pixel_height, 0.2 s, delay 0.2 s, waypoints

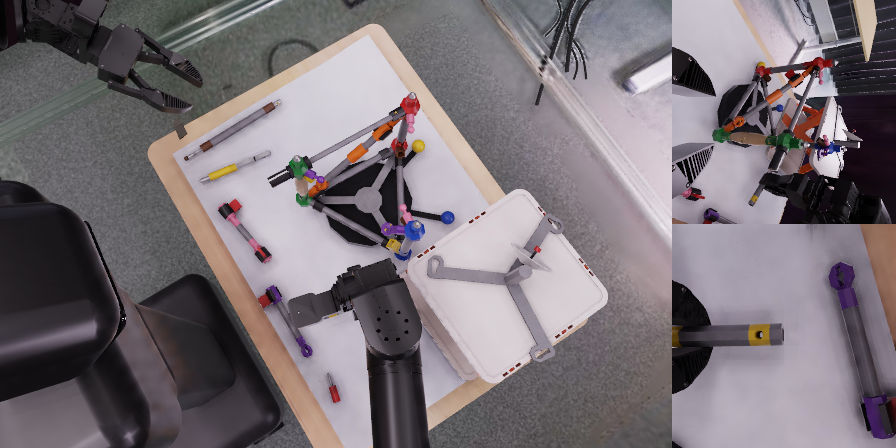R 47 1057 118, 1 100 -1, -32 2 95, 17. L -238 833 435, 84 45 -30, -34 0 -94, 40. Camera 1102, 0 97 25, 100 0 0

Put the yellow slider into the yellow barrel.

R361300054501500500483 L191094271500500500501
